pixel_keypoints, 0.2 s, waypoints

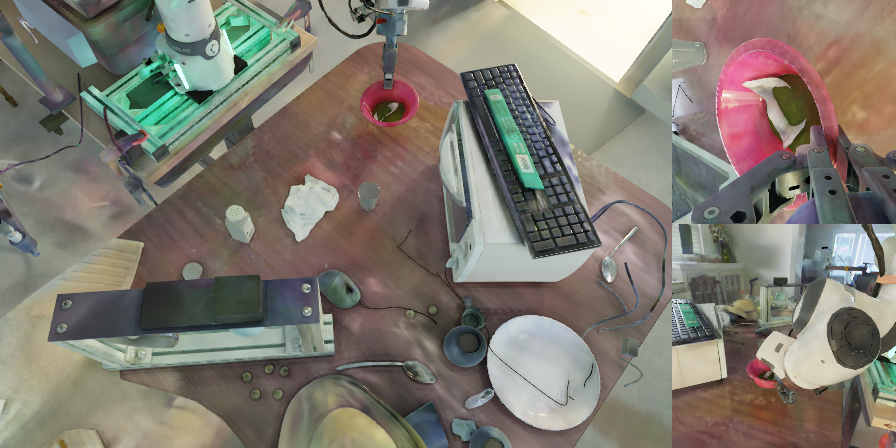R 132 -358 1165, -3 93 37, 8 -36 93, 10. Camera 965, -1 -45 -89

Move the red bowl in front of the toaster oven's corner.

R567207530570281532567281524
